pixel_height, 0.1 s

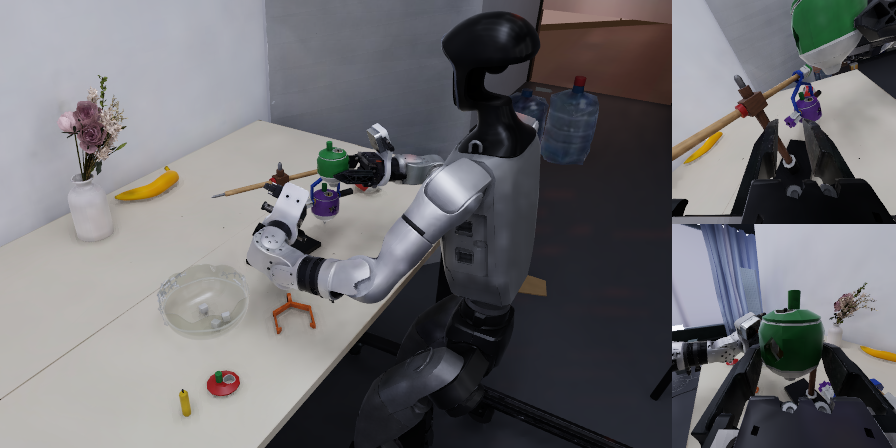R -4 504 1018, -92 -17 -35, -36 2 93, 60. L -75 561 988, 23 1 97, 90 37 -21, 26. Camera 718, 0 52 85, 100 0 0

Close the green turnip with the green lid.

R324161231499507497486 L299203155499501500501
